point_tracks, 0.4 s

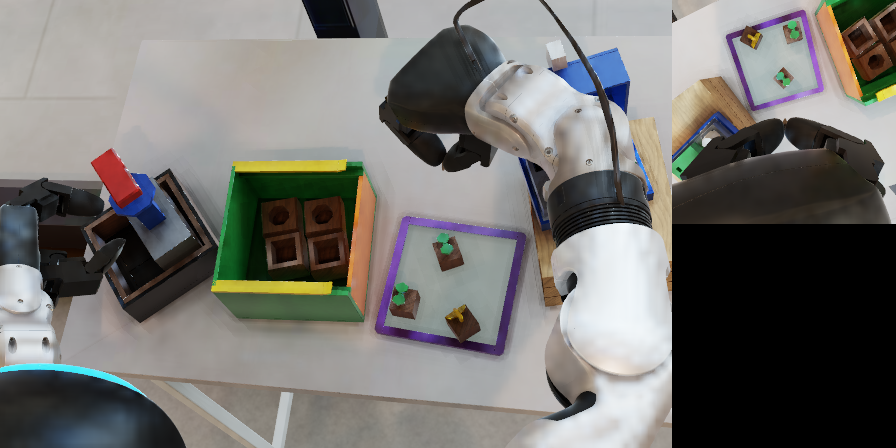R 91 -55 804, 15 55 82, -83 -38 41, 2, tips -19 86 124, -17 92 119, -51 43 53. L -216 2 916, 79 -26 56, -53 -74 40, 35, tips 20 58 127, 16 95 125, 47 33 51. Camera 854, -23 -41 -88
0: (438.3, 55.2, 0.705)
1: (459.1, 160.9, 0.800)
2: (436.1, 151.5, 0.808)
3: (-0.019, 0.086, 0.124)
4: (-0.017, 0.092, 0.119)
5: (-0.051, 0.043, 0.053)
10: (-23.9, 262.0, 0.848)
11: (91.1, 204.4, 0.927)
12: (117.0, 248.7, 0.905)
13: (0.020, 0.058, 0.127)
14: (0.016, 0.095, 0.125)
15: (0.047, 0.033, 0.051)

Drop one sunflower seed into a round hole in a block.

0: (331.1, 89.8, 0.741)
1: (396.7, 170.5, 0.833)
2: (377.4, 164.9, 0.843)
10: (-23.8, 262.0, 0.848)
11: (89.8, 202.2, 0.928)
12: (118.4, 251.0, 0.904)
